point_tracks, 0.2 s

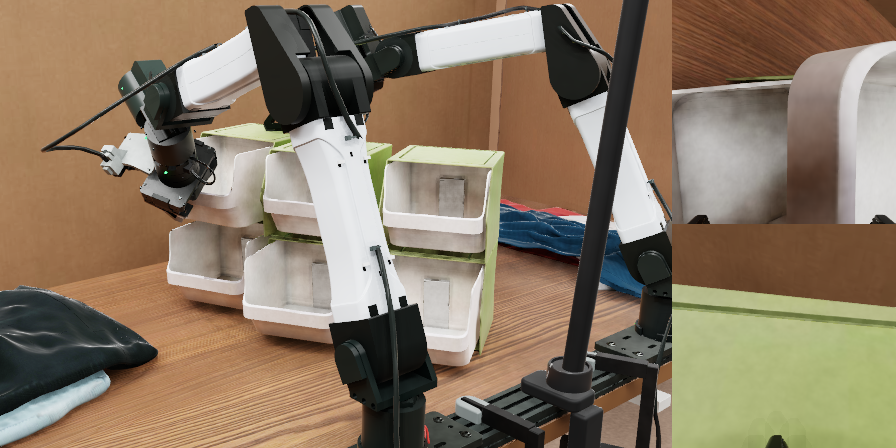R -100 -158 1368, -80 34 49, 43 -24 87, 0. L -215 -32 1255, -3 47 88, 39 -81 44, 50. Camera 489, 0 -96 -27
0: (333.5, 91.4, 1.309)
1: (269.0, 123.9, 1.359)
2: (275.3, 122.0, 1.377)
10: (175.1, 157.1, 1.149)
11: (197.6, 182.7, 1.271)
12: (174.9, 221.4, 1.240)

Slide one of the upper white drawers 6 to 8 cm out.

0: (331.6, 102.7, 1.315)
1: (269.8, 138.8, 1.366)
2: (276.2, 136.8, 1.384)
10: (174.6, 152.6, 1.149)
11: (197.8, 176.8, 1.271)
12: (174.3, 216.4, 1.241)
